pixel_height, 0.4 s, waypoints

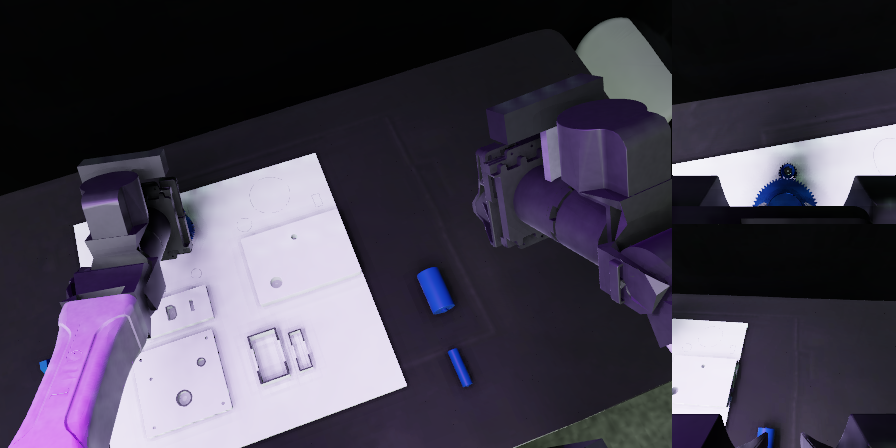R 165 531 270, -31 65 70, 92 0 40, 28. L -240 704 323, -11 63 76, 99 -1 15, 30. Camera 761, -1 91 42, 100 1 0

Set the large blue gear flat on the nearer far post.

R492205230500500500500 L170233044498501500470
